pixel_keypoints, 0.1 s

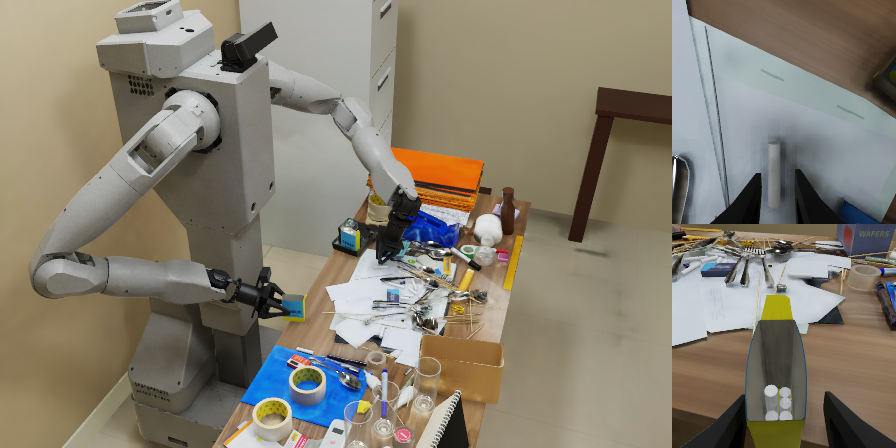R -137 235 1889, 95 30 7, -12 56 -82, 47. L 140 109 2090, -35 79 50, -12 -56 82, 20. Camera 1310, 0 -83 -56

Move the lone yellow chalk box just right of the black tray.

R413608502455613505451639501 L559508501544549499545558502
